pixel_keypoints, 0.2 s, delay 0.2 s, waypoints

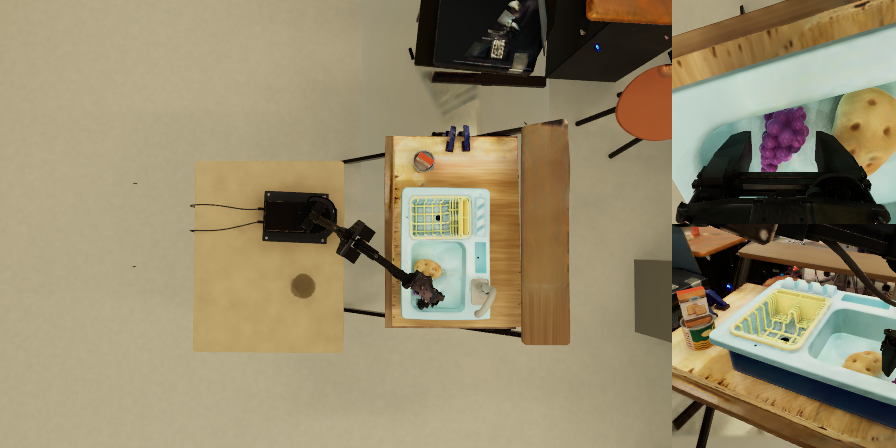R 258 200 1915, 1 4 100, 27 -96 4, 50. Camera 1995, -2 -4 -100

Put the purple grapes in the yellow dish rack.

R592605508582619507590581507
